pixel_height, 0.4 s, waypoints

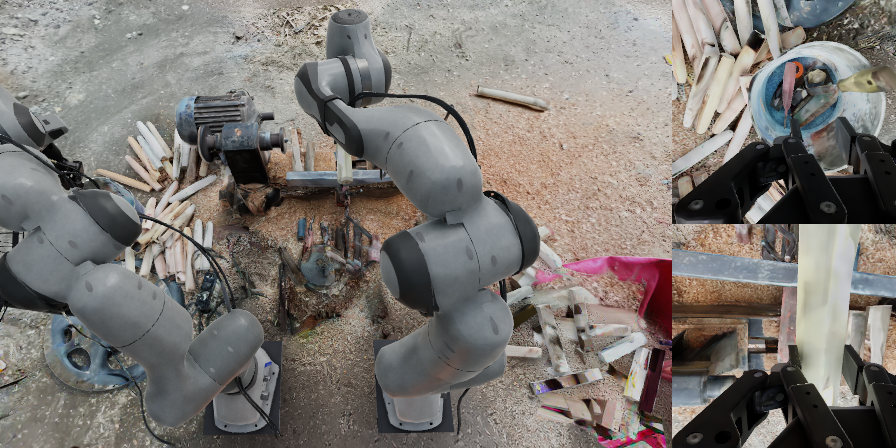R 10 853 594, -3 100 -9, -100 -4 -6, 36. L -742 948 510, 0 99 -14, -100 0 -1, 32. Camera 1245, -1 92 38, 100 1 0

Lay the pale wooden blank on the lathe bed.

R332123383500496498464 L073185298500500500500
